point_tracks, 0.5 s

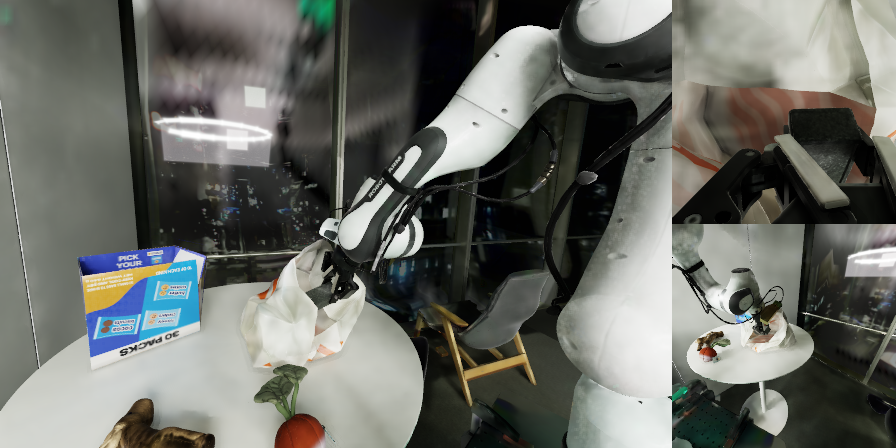R -19 186 731, -38 81 45, 47 59 -66, 47. Camera 436, 4 -99 -14
0: (346.3, 259.6, 0.677)
1: (323.5, 283.7, 0.753)
2: (334.7, 302.4, 0.709)

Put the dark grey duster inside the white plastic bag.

0: (327.3, 280.6, 0.705)
1: (308.2, 308.7, 0.761)
2: (311.8, 316.4, 0.742)
